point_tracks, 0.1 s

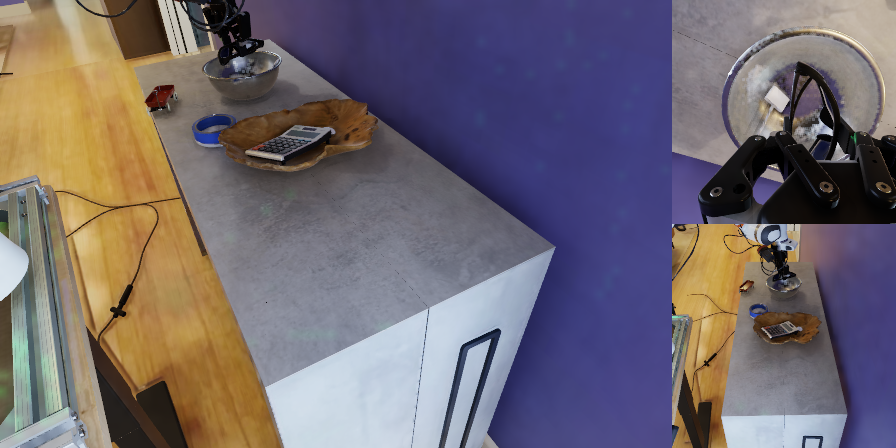R -243 -421 1031, 11 70 70, -77 -39 51, 50. Camera 432, -6 -77 -64
0: (220.8, -3.2, 0.946)
1: (245.3, 52.8, 1.013)
2: (226.7, 47.7, 1.048)

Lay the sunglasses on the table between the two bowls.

0: (220.4, -6.8, 0.938)
1: (239.8, 48.5, 1.013)
2: (232.0, 46.6, 1.028)
